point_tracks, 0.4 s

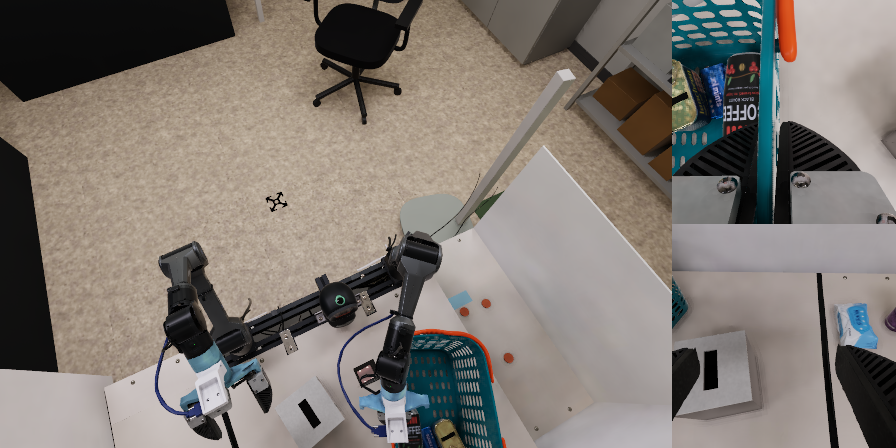R -198 407 760, 37 89 28, -89 42 -19, 93. L 149 498 919, 12 81 58, -99 6 11, 7. Camera 1352, 0 -42 -91
0: (214.8, 374.4, 0.727)
1: (266.1, 404.8, 0.771)
2: (215.3, 433.1, 0.750)
10: (393.6, 395.8, 0.849)
11: (389.3, 421.1, 0.920)
12: (400.3, 421.0, 0.917)

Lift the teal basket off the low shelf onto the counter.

0: (214.8, 374.4, 0.727)
1: (266.1, 404.9, 0.771)
2: (215.3, 433.2, 0.750)
10: (395.9, 398.1, 0.852)
11: (393.8, 423.5, 0.922)
12: (401.8, 423.5, 0.919)
